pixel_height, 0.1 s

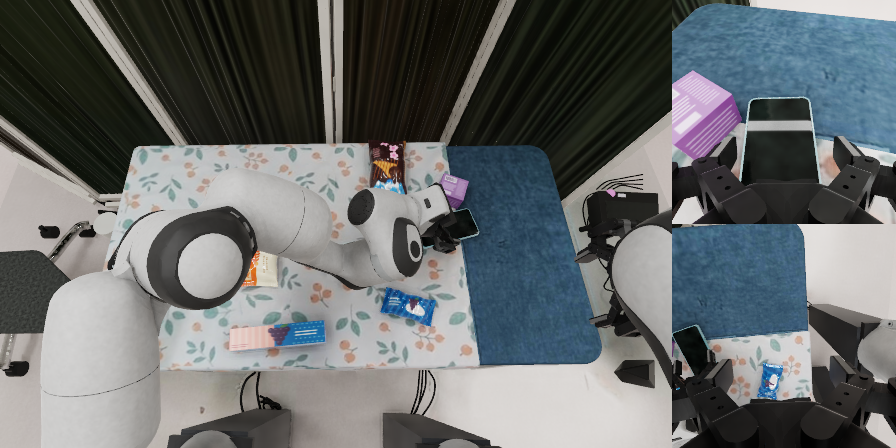R 368 531 128, -3 100 -3, -4 -3 -100, 85. L 272 829 361, 71 68 18, 24 1 -97, 85. Camera 867, -1 92 40, 100 1 0

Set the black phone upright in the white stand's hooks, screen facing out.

R591289336 L449225038499499499501
